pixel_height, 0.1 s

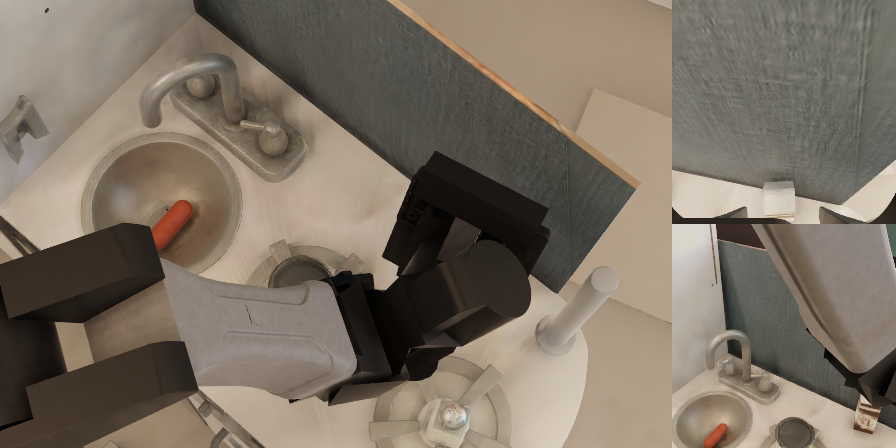R 116 903 293, 42 50 76, 87 0 -49, 62. Camera 1054, 0 95 32, 100 0 0

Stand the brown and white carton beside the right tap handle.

R475225130501494500499
